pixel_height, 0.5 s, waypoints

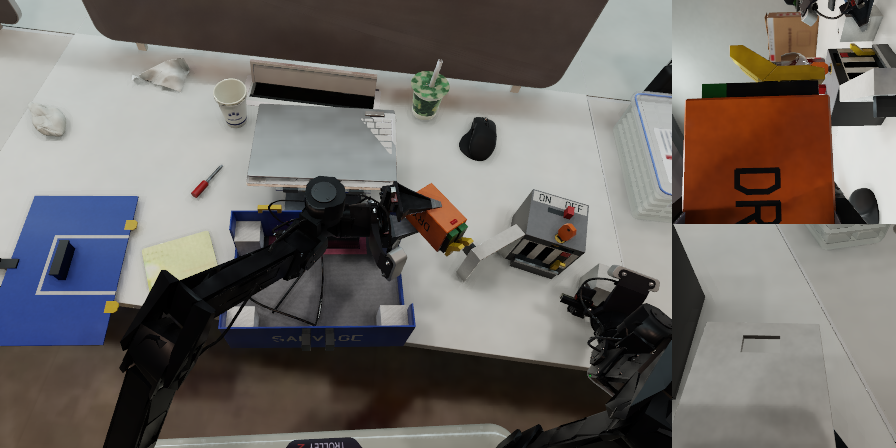R 553 814 320, 33 51 79, 92 1 -39, 51. L 180 640 384, 100 0 9, 0 100 -1, 68. Camera 850, 3 87 49, 100 -4 0

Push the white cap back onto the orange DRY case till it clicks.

R557290150498434500459 L429216210500500500459
